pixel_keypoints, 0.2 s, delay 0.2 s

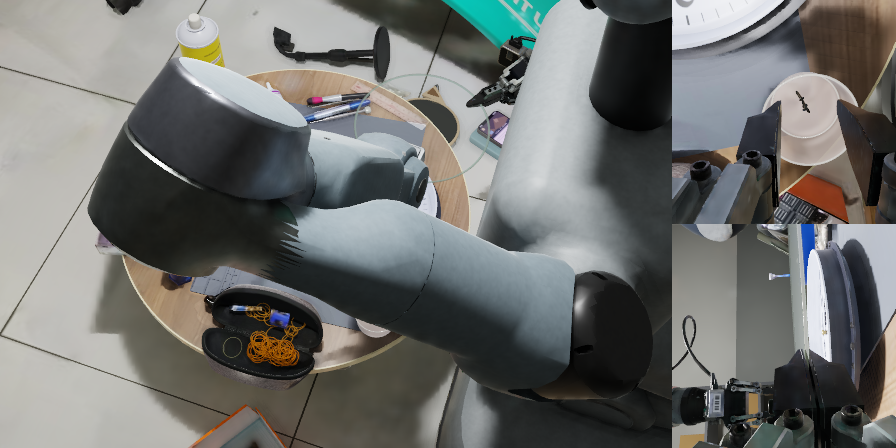R 226 -201 1194, -89 41 -22, 1 49 87, 2. L 66 79 1023, 6 44 90, 91 35 -24, 28. Camera 1016, 0 -50 -87

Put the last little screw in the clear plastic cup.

R661324483606368477605378474 L533443476570506478518465490
